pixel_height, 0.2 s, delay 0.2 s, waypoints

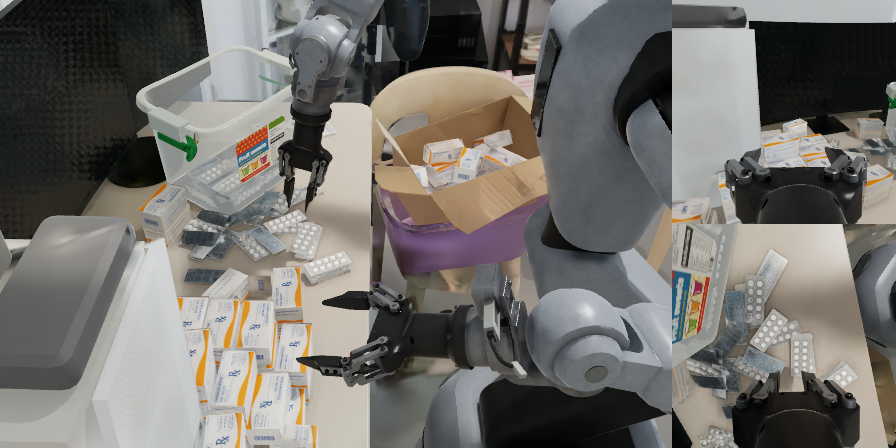R -71 756 934, -15 98 -14, 94 9 -34, 31. L -29 609 516, -91 29 30, 31 -1 95, 90. Camera 847, 0 65 76, 100 0 0

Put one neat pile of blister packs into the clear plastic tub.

R307218065504492496499
